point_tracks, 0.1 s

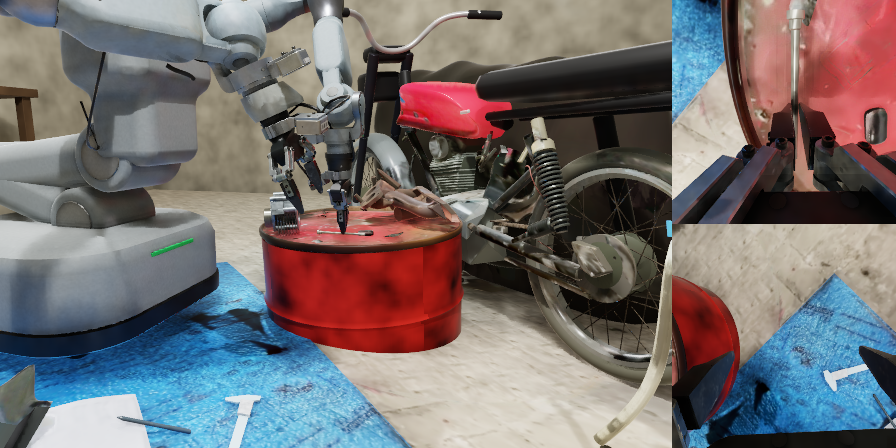R -40 -37 824, 39 88 26, -28 38 -88, 101. L 18 14 1158, 5 97 26, 30 -26 92, 7. Camera 267, 0 -98 -19
0: (283.6, 137.7, 0.793)
1: (323.1, 191.3, 0.877)
2: (300.6, 215.3, 0.770)
10: (341.0, 181.1, 1.128)
11: (344.8, 228.5, 1.171)
12: (341.6, 231.5, 1.146)

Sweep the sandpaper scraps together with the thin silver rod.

0: (283.6, 137.7, 0.793)
1: (323.2, 191.3, 0.877)
2: (300.6, 215.3, 0.770)
10: (321.8, 180.9, 1.124)
11: (325.9, 229.3, 1.161)
12: (322.7, 231.3, 1.143)
